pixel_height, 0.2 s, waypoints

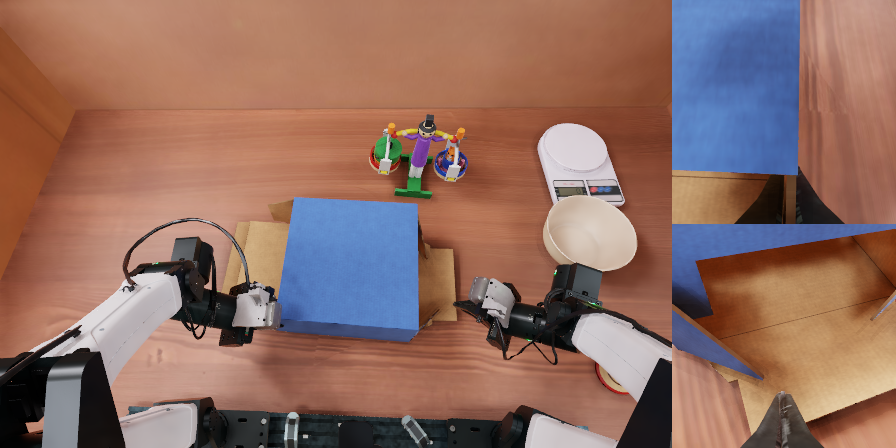R 203 690 166, -72 59 37, 42 -6 91, 0. L -137 675 135, 71 70 -6, -7 -1 -100, 3. Camera 752, -4 90 44, 100 4 0

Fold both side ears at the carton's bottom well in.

R450307069495502506500 L276324076500500500497
